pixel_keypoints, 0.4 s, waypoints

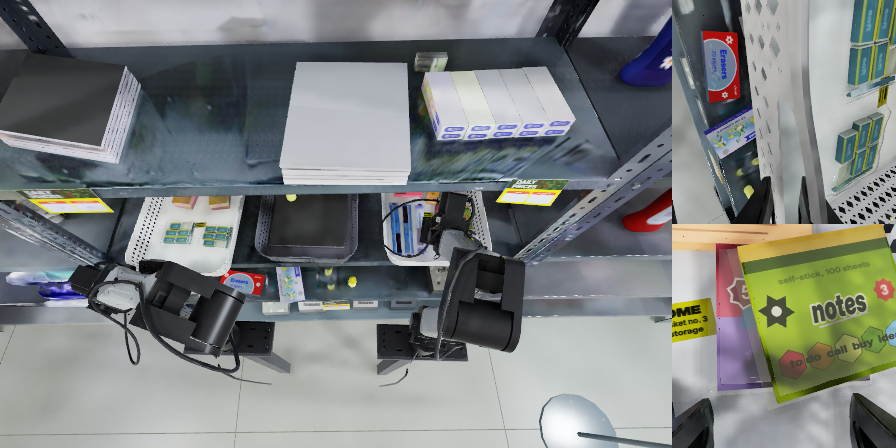R 293 19 926, 28 -5 96, 95 15 -27, 68. L -402 123 841, 5 -12 99, 6 -99 -12, 15. Camera 1241, -2 -46 -89

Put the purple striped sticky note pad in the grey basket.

R607518506588509506624516503 L310595501340567502340584500
